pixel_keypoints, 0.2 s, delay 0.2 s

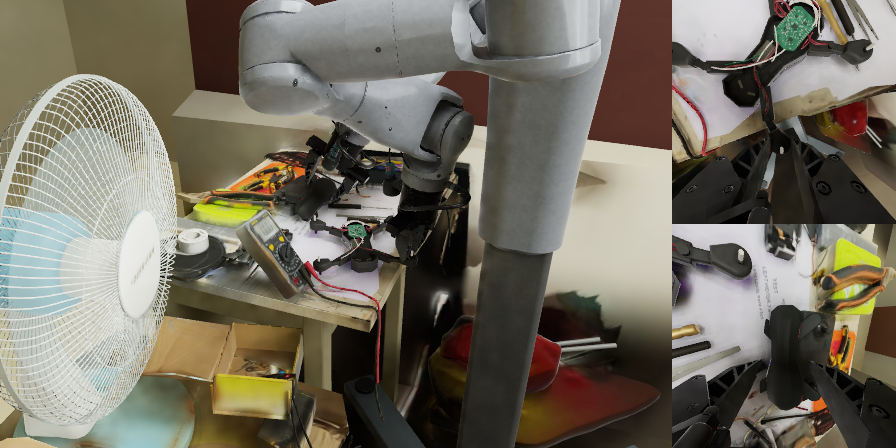R -33 -69 1285, -44 68 58, -80 -60 10, 57. L 131 57 1083, -11 82 56, 66 -36 66, 24. Camera 603, 0 -88 -48

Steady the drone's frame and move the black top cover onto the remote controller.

R508389503496469503470439503 L587462500580542497569555503
